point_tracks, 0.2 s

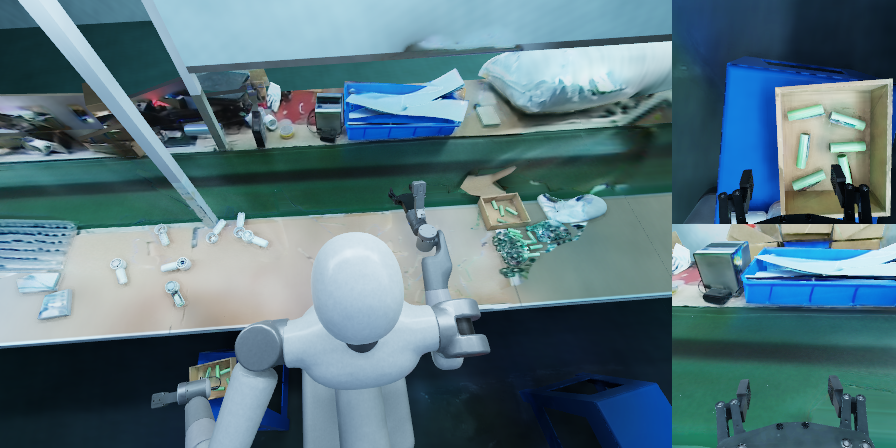R 255 -134 1251, -19 -72 67, 98 -17 8, 70. L -480 628 1174, -23 50 84, -21 -86 46, 70. Camera 1897, -2 -46 -89
0: (411.9, 211.0, 1.170)
1: (390.1, 191.8, 1.247)
2: (412.4, 188.0, 1.255)
10: (201.1, 393.2, 1.073)
11: (205.0, 381.6, 1.194)
12: (205.5, 408.9, 1.153)

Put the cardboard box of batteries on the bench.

10: (203.0, 394.2, 1.083)
11: (206.7, 386.2, 1.199)
12: (207.1, 405.8, 1.169)
